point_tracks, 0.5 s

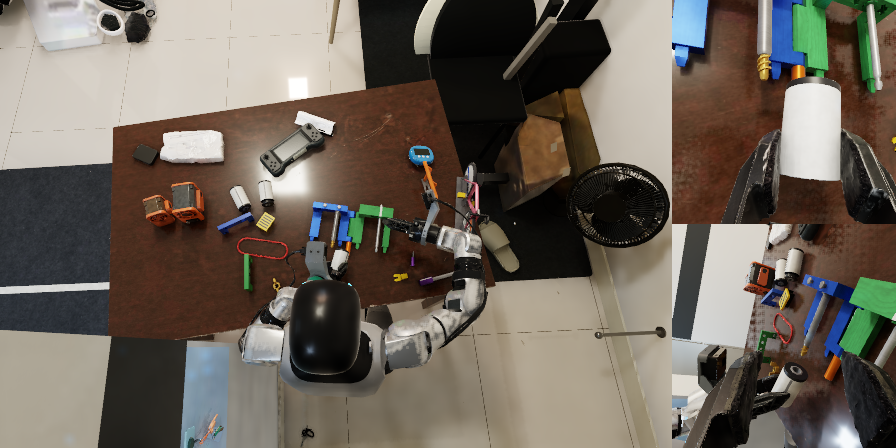R 145 -4 989, -89 -27 36, 35 8 93, 53. L 6 111 1028, 45 -39 81, 89 10 -44, 40. Camera 1078, -1 -31 -95
0: (435.0, 235.2, 0.946)
1: (387.3, 221.3, 0.955)
2: (393.3, 223.5, 1.024)
10: (317.0, 287.2, 0.931)
11: (347.9, 265.9, 1.014)
12: (328.6, 262.7, 1.041)

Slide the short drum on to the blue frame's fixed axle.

0: (435.0, 235.1, 0.946)
1: (387.3, 221.2, 0.955)
2: (393.3, 223.4, 1.024)
10: (312.4, 289.9, 0.947)
11: (335.8, 265.3, 1.038)
12: (329.5, 264.7, 1.047)
